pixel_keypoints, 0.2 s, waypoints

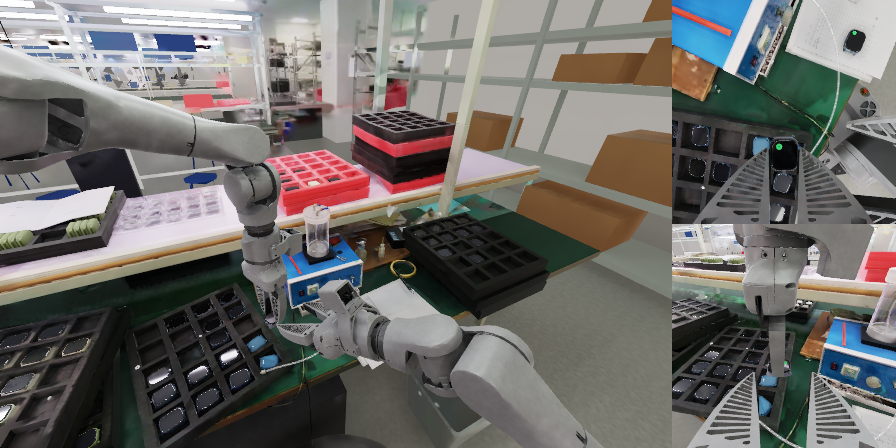R -89 209 605, -68 12 72, 64 -39 66, 69. L -152 218 657, -1 87 50, 77 33 -55, 35. Base. Camera 671, 0 -86 -51

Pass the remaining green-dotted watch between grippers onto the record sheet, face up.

R496652500444660496475621503 L433574502445638507433623500 B500500500
